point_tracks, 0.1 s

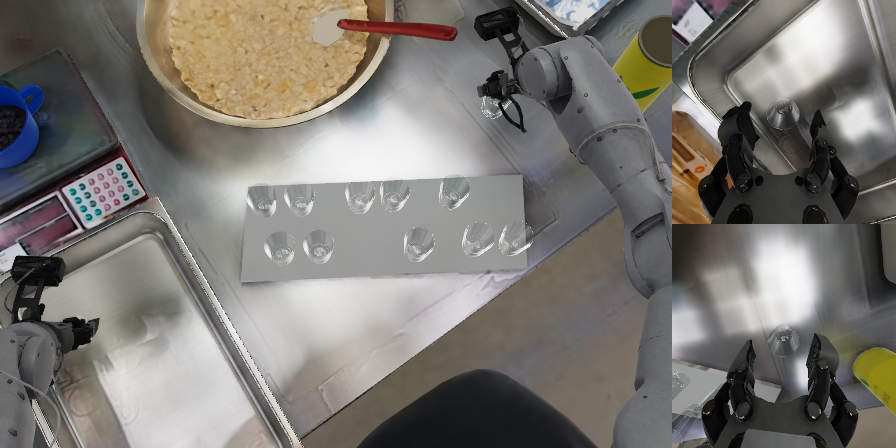R 298 -252 1248, -15 -10 98, 94 -33 11, 75. L -426 159 1095, -7 -8 99, 100 3 7, 75. Camera 1194, 0 -31 -95
0: (528.8, 77.9, 1.130)
1: (476.7, 93.0, 1.243)
2: (524.5, 77.0, 1.253)
10: (41.4, 342.7, 0.976)
11: (98.7, 324.5, 1.099)
12: (37.5, 323.2, 1.092)

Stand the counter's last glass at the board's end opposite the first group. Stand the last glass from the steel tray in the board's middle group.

0: (527.8, 79.6, 1.136)
1: (475.8, 94.5, 1.248)
2: (523.8, 78.3, 1.259)
10: (42.6, 343.6, 0.982)
11: (99.5, 325.4, 1.105)
12: (38.3, 324.2, 1.098)
